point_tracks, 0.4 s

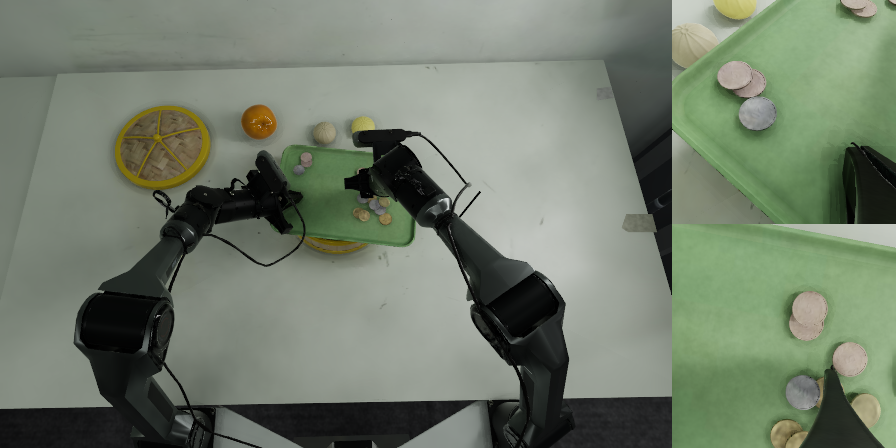R 87 -79 887, -1 1 100, 100 -8 1, 36. L -83 -54 912, 66 -13 74, 52 79 -32, 0. Camera 912, -2 -36 -93
0: (387.4, 177.3, 0.767)
1: (366.0, 185.5, 0.887)
2: (393.9, 183.4, 0.887)
10: (248.6, 203.4, 0.823)
11: (298.1, 201.5, 0.909)
12: (293.3, 194.0, 0.915)

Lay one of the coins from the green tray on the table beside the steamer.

0: (387.7, 176.9, 0.768)
1: (366.8, 184.7, 0.888)
2: (394.2, 182.7, 0.888)
10: (248.7, 204.5, 0.825)
11: (297.5, 202.7, 0.912)
12: (292.6, 195.2, 0.918)
